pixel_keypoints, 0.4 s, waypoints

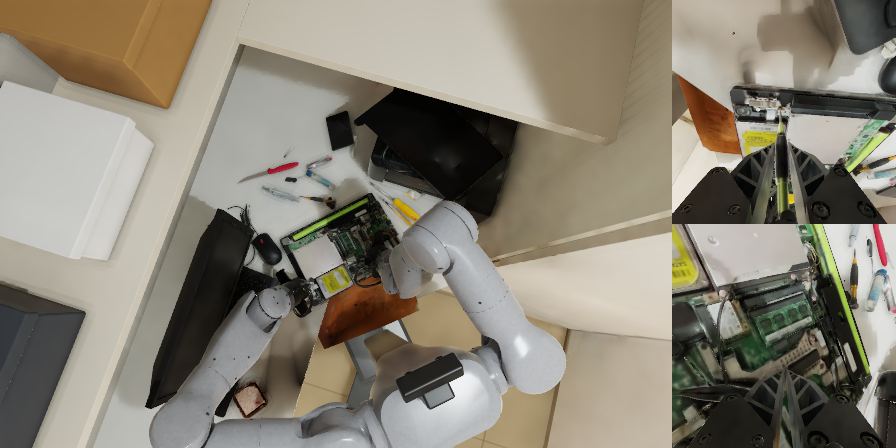R 94 63 1284, -31 -30 90, -1 -95 -32, 0. L -79 175 1216, 39 -10 91, -55 -82 14, 12. Camera 1309, 0 -18 -98

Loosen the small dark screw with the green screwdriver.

R546552500530535500530526500 L455609499471586499476594501
